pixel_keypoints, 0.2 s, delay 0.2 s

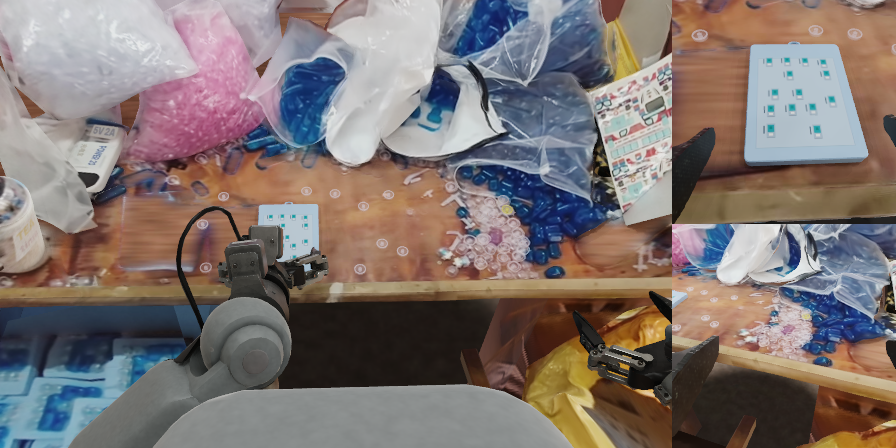R 328 94 809, -27 -56 78, 96 -23 17, 100. L -84 43 1000, 4 -25 97, 100 -7 -6, 100. Camera 864, 1 -61 -79

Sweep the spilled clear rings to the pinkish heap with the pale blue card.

L438585511487541511408550509
